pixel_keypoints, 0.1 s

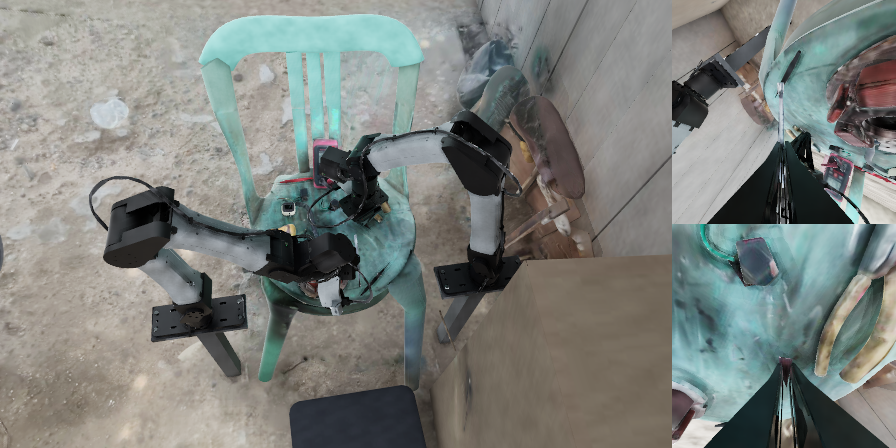R 67 -10 1209, 3 53 85, 80 -52 30, 10. L 41 79 1075, 58 -2 81, -81 1 58, 5. Camera 1055, 1 -52 -86

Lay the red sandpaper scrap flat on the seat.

R530450499524495501530490499 L486561500515553498522554502
